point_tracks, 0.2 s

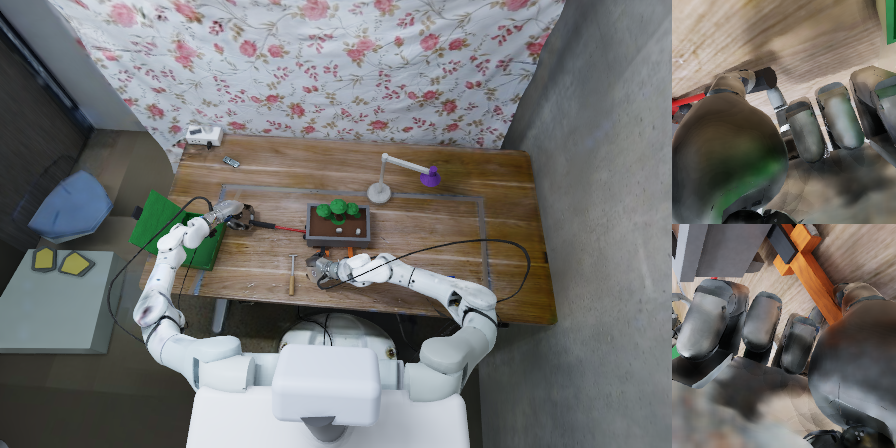R -50 167 1465, 7 14 99, 99 6 -8, 14, tips 33 -147 241, 32 -170 241, 29 -143 144, 51 -139 138, 63 -148 117. L -318 -7 1528, 42 46 78, 2 -87 50, 17, tips -41 155 227, -40 183 227, -14 157 133, 6 159 130, 24 168 117. Camera 1392, -1 -46 -89
0: (318.6, 268.7, 1.346)
1: (317.8, 269.5, 1.466)
2: (327.0, 270.2, 1.463)
3: (0.033, -0.147, 0.241)
4: (0.032, -0.170, 0.241)
5: (0.029, -0.143, 0.144)
6: (0.051, -0.139, 0.138)
7: (0.063, -0.148, 0.117)
10: (232.4, 206.7, 1.434)
11: (252.7, 218.2, 1.537)
12: (251.6, 226.5, 1.518)
13: (-0.041, 0.155, 0.227)
14: (-0.040, 0.183, 0.227)
15: (-0.014, 0.157, 0.133)
16: (0.006, 0.159, 0.130)
17: (0.024, 0.168, 0.117)

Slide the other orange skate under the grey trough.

0: (318.9, 263.9, 1.349)
1: (319.9, 264.6, 1.468)
2: (325.3, 265.1, 1.467)
7: (0.063, -0.149, 0.117)
10: (232.4, 206.8, 1.434)
11: (252.5, 220.0, 1.533)
12: (251.8, 224.6, 1.523)
